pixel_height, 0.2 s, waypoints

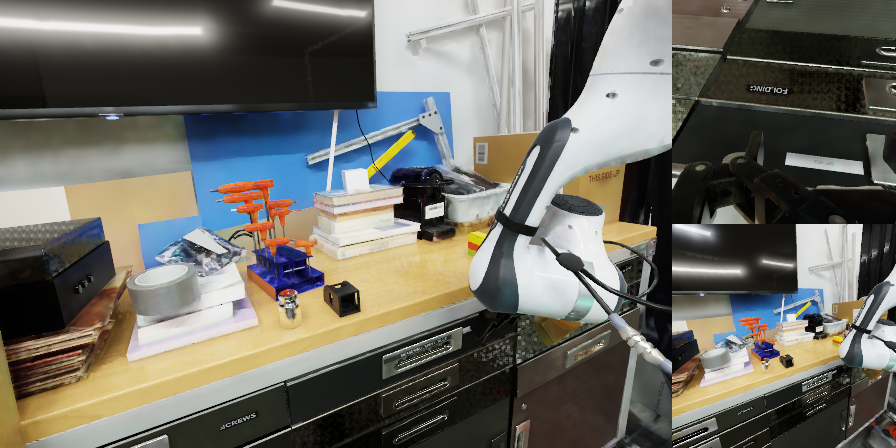R 305 400 619, -7 87 48, -90 15 -41, 84. Camera 652, -2 23 97, 100 7 0

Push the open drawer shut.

R496330258500500500500
